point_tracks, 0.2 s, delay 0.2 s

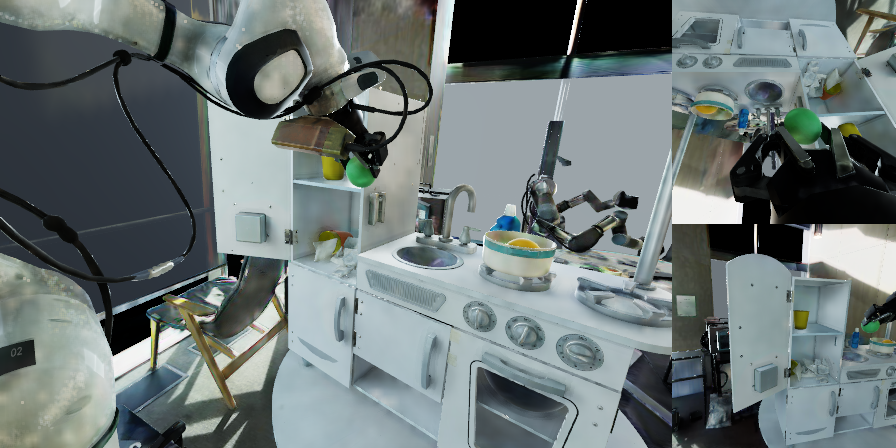R 51 -107 611, 36 52 77, -80 -26 55, 62. Camera 699, 3 -97 -24
0: (340.9, 122.6, 0.518)
1: (380.1, 173.3, 0.589)
2: (345.2, 166.4, 0.633)

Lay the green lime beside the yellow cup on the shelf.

0: (308.1, 118.7, 0.543)
1: (346.1, 164.9, 0.618)
2: (330.3, 162.7, 0.644)
